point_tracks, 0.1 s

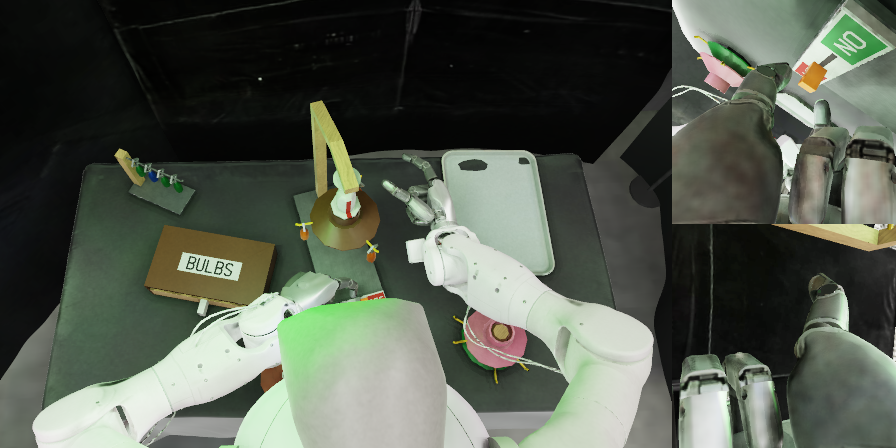R 118 -96 1144, -87 -46 15, -41 53 -74, 95, tips -62 -42 198, -64 -157 197, -26 -77 97, -6 -80 91, 13 -87 81. L 28 169 1135, 57 38 73, 10 -91 40, 38, tips -47 74 196, -47 120 196, -25 79 97, -4 81 92, 15 86 82. Camera 1169, 0 -40 -92
0: (445.8, 203.9, 1.126)
1: (402.3, 164.6, 1.187)
2: (383.5, 190.8, 1.102)
3: (-0.062, -0.042, 0.198)
4: (-0.064, -0.157, 0.197)
5: (-0.026, -0.077, 0.097)
6: (-0.006, -0.080, 0.091)
7: (0.013, -0.087, 0.081)
10: (314.1, 289.8, 1.047)
11: (350.8, 293.2, 1.146)
12: (348.3, 320.8, 1.123)
13: (-0.047, 0.074, 0.196)
14: (-0.047, 0.120, 0.196)
15: (-0.025, 0.079, 0.097)
16: (-0.004, 0.081, 0.092)
17: (0.015, 0.086, 0.082)

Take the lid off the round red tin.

10: (307.3, 289.1, 1.035)
11: (344.3, 291.4, 1.136)
12: (341.8, 321.0, 1.111)
14: (-0.047, 0.121, 0.197)
